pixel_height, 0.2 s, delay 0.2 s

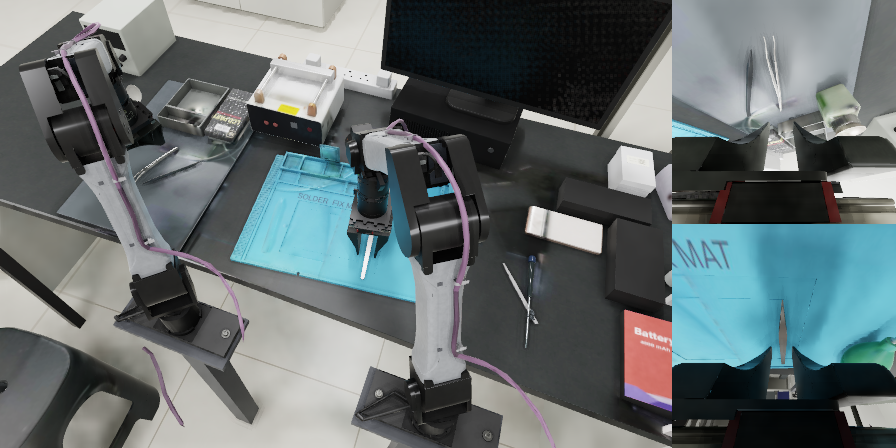R 60 766 472, 2 100 -3, 98 -3 -22, 31. L -406 701 719, -4 99 11, -73 -10 68, 37. Camera 783, 0 82 57, 100 0 0

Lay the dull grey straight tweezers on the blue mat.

R365233054513501504501 L149142062497489498499
